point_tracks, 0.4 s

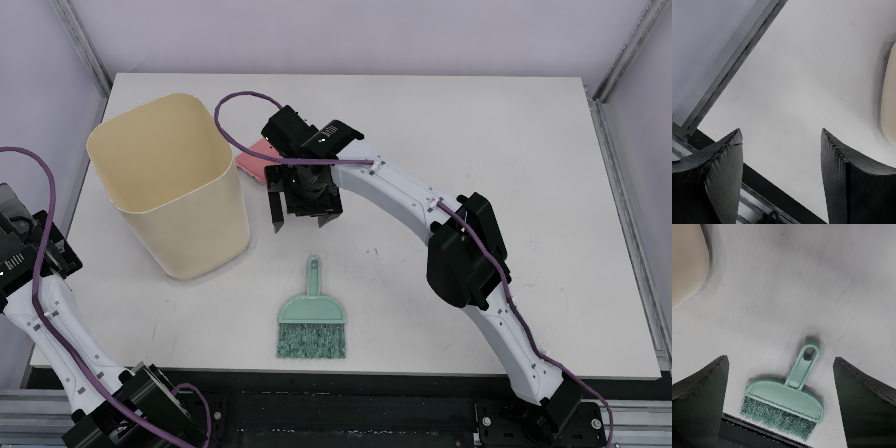R -68 -6 999, -27 28 92, 95 -10 31, 75. L -454 69 866, -40 -13 91, 80 -52 28, 55. Camera 956, -1 -50 -87
0: (313.9, 199.7, 0.888)
1: (273.0, 223.6, 0.984)
2: (323.4, 218.3, 1.013)
10: (43.2, 284.5, 0.758)
11: (71.8, 254.6, 0.877)
12: (26.5, 280.5, 0.856)

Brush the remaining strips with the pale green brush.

0: (312.2, 230.9, 0.880)
1: (288.8, 264.5, 0.984)
2: (343.8, 264.9, 0.981)
10: (43.1, 284.5, 0.758)
11: (71.7, 254.4, 0.877)
12: (26.4, 280.4, 0.856)
